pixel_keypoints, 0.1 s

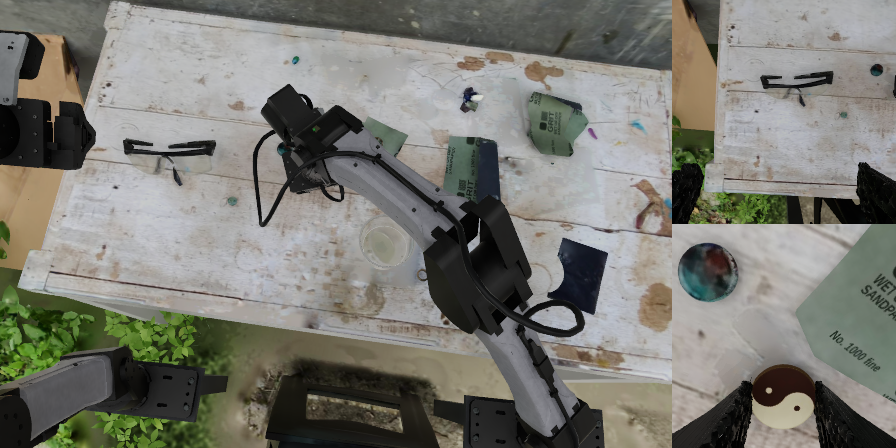R -35 -86 858, -8 6 100, 97 -23 9, 39. L -328 -103 556, 3 -16 99, 100 9 -2, 94. Camera 806, 1 -30 -95

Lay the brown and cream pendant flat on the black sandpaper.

R485393444467421453497411452 L138359500
